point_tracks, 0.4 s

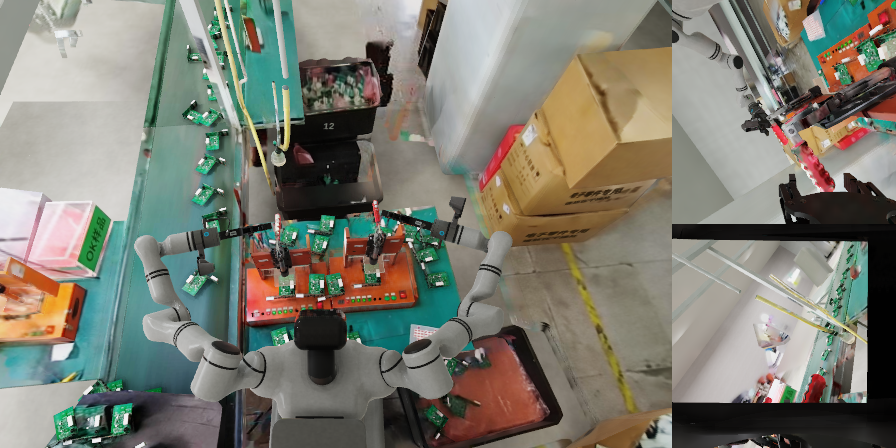R 160 -28 1204, -92 -28 29, 29 7 96, 64. L -211 9 1180, 94 -20 27, -26 4 96, 63. Camera 1466, 1 -47 -88
0: (426.4, 225.7, 1.168)
1: (385.7, 213.6, 1.163)
2: (390.1, 216.0, 1.244)
10: (225.4, 235.0, 1.148)
11: (264.7, 227.3, 1.220)
12: (267.3, 226.5, 1.139)

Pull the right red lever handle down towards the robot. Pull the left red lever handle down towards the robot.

0: (423.1, 224.8, 1.172)
1: (382.5, 212.7, 1.167)
2: (387.2, 215.2, 1.248)
10: (229.2, 234.3, 1.150)
11: (268.3, 226.6, 1.223)
12: (271.0, 225.8, 1.141)
